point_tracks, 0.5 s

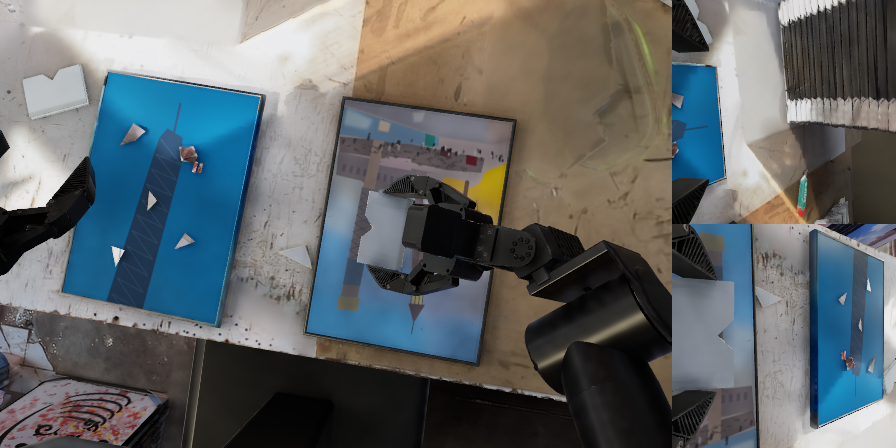R 54 7 784, -63 -11 77, 22 -97 5, 94. L -314 -90 665, 31 -73 61, 95 29 -14, 103. Camera 850, -10 -7 -99
0: (447.1, 241.0, 0.691)
1: (367.4, 271.5, 0.781)
2: (386.5, 187.2, 0.787)
10: (-16.7, 222.0, 0.592)
11: (104.3, 158.3, 0.656)
12: (7.1, 129.0, 0.673)

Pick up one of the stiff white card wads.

0: (545.1, 216.9, 0.705)
1: (461.7, 242.3, 0.796)
2: (467.1, 187.8, 0.800)
